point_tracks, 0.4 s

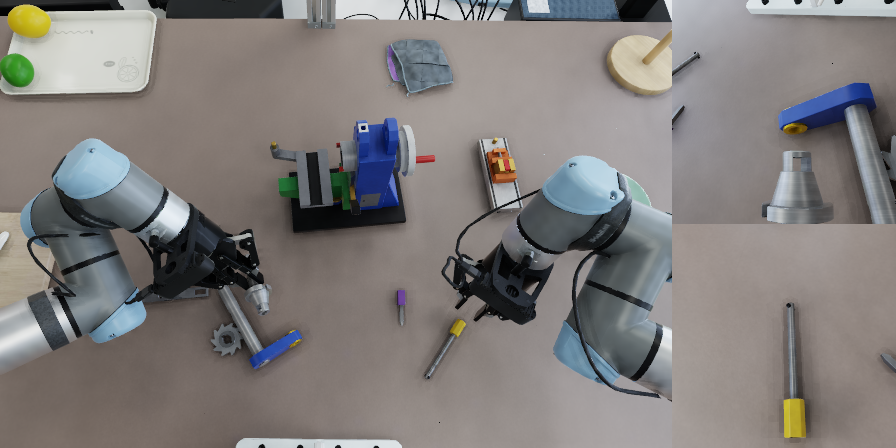R 229 144 736, -24 61 75, -81 -56 19, 33. L -141 95 723, 52 55 66, -83 52 22, 22. Camera 774, 1 -34 -94
0: (508.6, 271.1, 0.646)
1: (483.7, 317.4, 0.732)
2: (456.8, 299.0, 0.741)
10: (200.2, 243.7, 0.644)
11: (242.3, 286.9, 0.728)
12: (261.9, 274.6, 0.719)

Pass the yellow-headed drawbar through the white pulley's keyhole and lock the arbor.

0: (498.6, 289.9, 0.657)
1: (473.9, 333.7, 0.742)
2: (448.2, 314.9, 0.752)
10: (200.1, 243.8, 0.644)
11: (247.4, 283.7, 0.726)
12: (256.7, 277.8, 0.721)
